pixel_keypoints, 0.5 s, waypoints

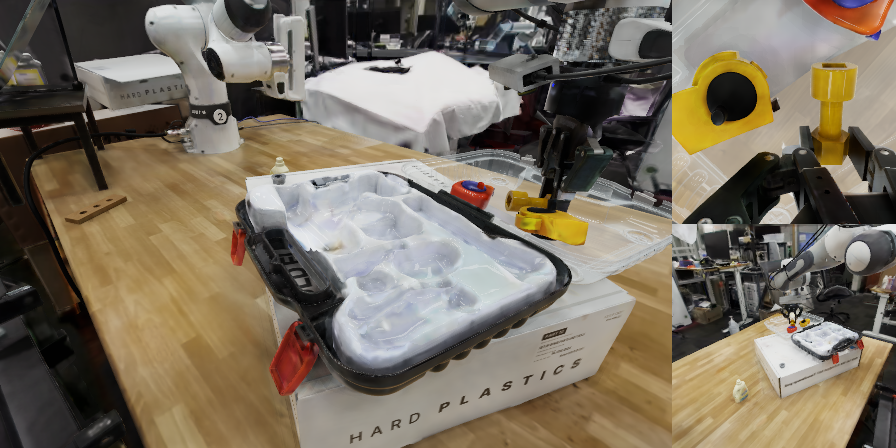R 290 -30 455, 1 88 47, 17 -46 87, 28. Camera 330, 0 -87 -50

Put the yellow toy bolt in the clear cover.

R748327500719470536713460480
